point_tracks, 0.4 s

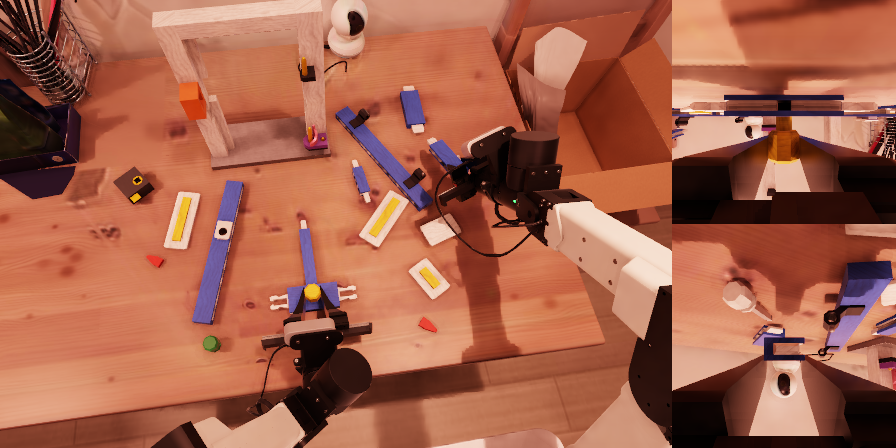R 222 -105 778, -32 -36 87, -89 44 -14, 28. L -39 120 724, -13 -72 68, -99 12 -6, 26. Camera 752, 0 -40 -91
0: (502.7, 185.0, 0.673)
1: (469.8, 160.6, 0.781)
2: (447.6, 171.7, 0.775)
10: (320.3, 361.9, 0.642)
11: (299.4, 296.8, 0.723)
12: (326.4, 293.2, 0.726)

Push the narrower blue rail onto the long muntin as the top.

0: (492.8, 190.3, 0.648)
1: (441.0, 174.3, 0.750)
2: (433.4, 181.6, 0.745)
10: (319.3, 364.2, 0.650)
11: (308.1, 300.0, 0.735)
12: (319.8, 298.9, 0.737)
